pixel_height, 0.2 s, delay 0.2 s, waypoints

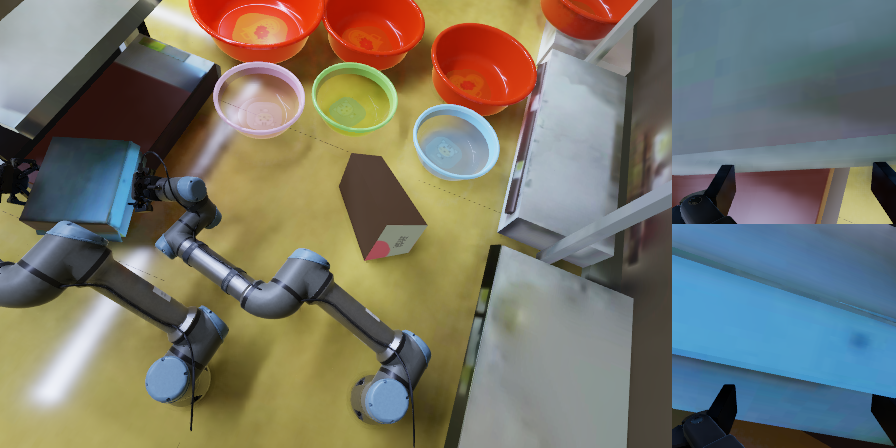R -561 1205 616, -83 51 21, 1 -37 93, 88. L -827 1215 623, 56 77 30, -3 39 -92, 88. Camera 1369, 11 91 40, 99 -12 0

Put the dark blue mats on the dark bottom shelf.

R136192164499499500500 L043186152500500499500
